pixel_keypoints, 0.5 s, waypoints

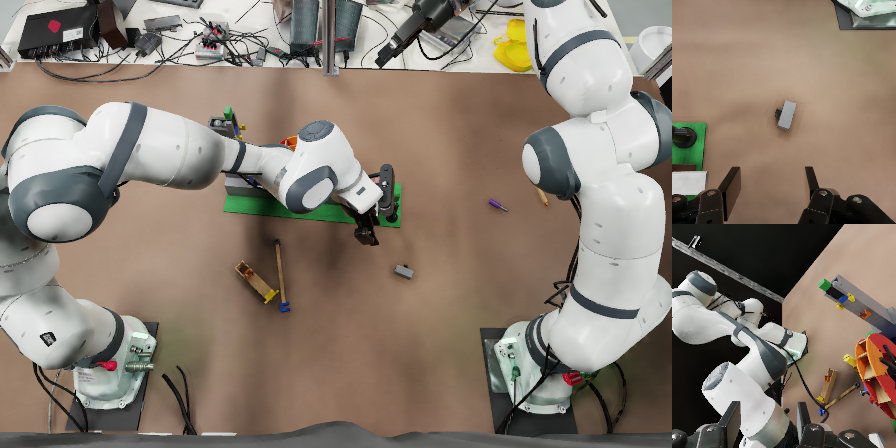R 99 -352 863, -74 67 7, -1 -11 99, 48. L 97 20 1018, 39 56 73, -12 82 -56, 57. Camera 1092, 2 -44 -90

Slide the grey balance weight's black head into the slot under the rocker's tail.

R589194498548246501544259494 L532503572544559569553526554
